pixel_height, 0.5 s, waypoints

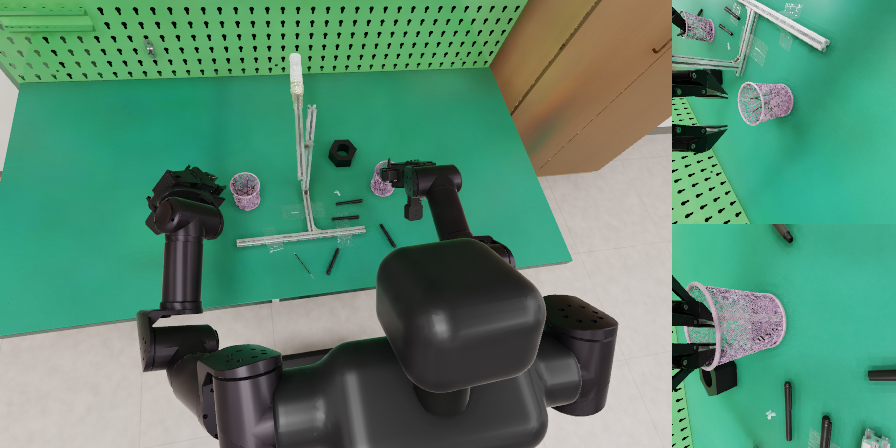R 287 1062 688, -31 79 54, -94 -16 -30, 17. L -217 949 540, 30 79 54, -75 -16 64, 29. Camera 1154, 10 90 42, 99 -11 0

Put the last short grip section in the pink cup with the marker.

R390162133500498497501 L216185205500500500501
